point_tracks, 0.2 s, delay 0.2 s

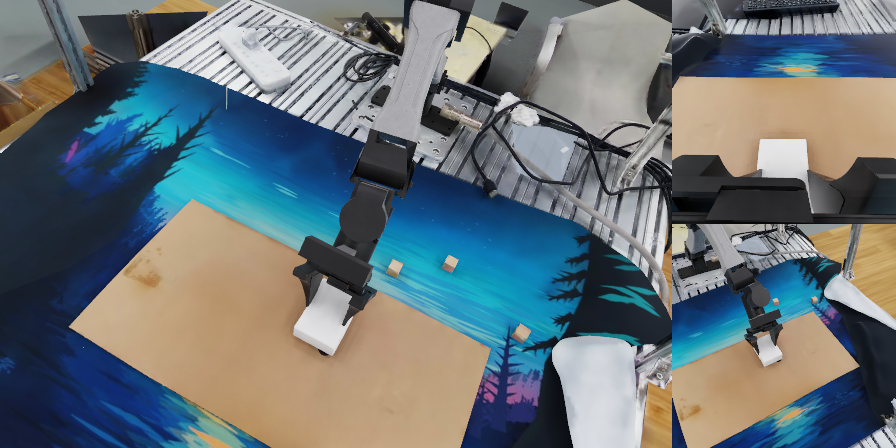R -12 138 718, -41 90 15, -88 -43 21, 56. Camera 680, 10 -60 -79
0: (360.5, 243.6, 0.701)
1: (350.2, 324.5, 0.710)
2: (307.2, 301.4, 0.726)

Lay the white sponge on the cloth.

0: (362.3, 234.0, 0.684)
1: (339.7, 310.6, 0.697)
2: (319.3, 299.8, 0.705)
